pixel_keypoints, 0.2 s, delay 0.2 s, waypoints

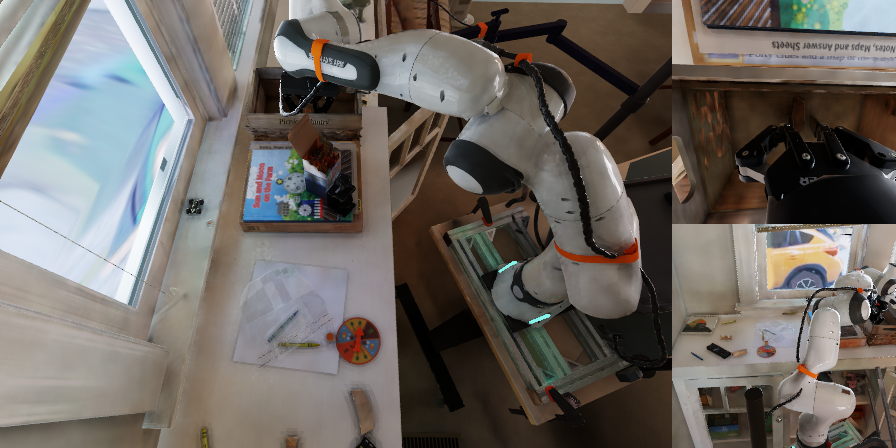R -78 -293 935, -8 56 82, -100 -5 -6, 34. Camera 744, 0 -45 -89

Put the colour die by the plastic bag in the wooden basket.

R489237361496310375478308376
